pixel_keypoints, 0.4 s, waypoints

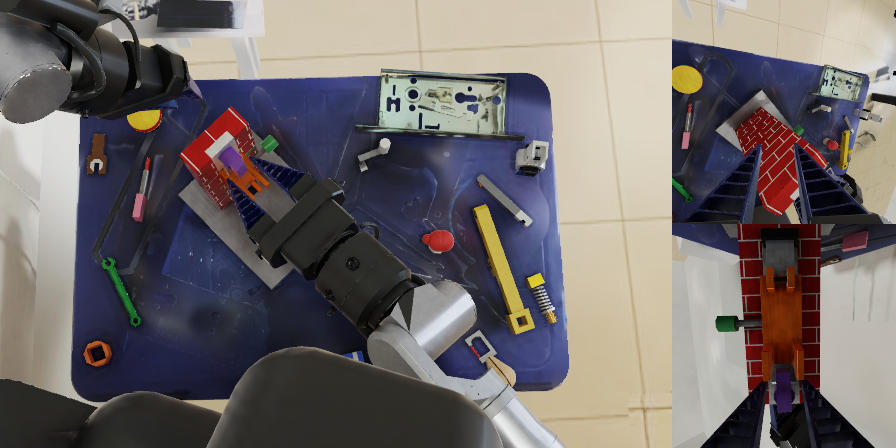R -109 -59 1000, -69 -61 38, -70 70 -13, 36. L -178 -148 973, 39 -3 92, 89 -23 -39, 34. Camera 1166, 0 -18 -98

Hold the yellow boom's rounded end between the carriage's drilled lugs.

R508555493458433494421482488 L284293500370301499329323501
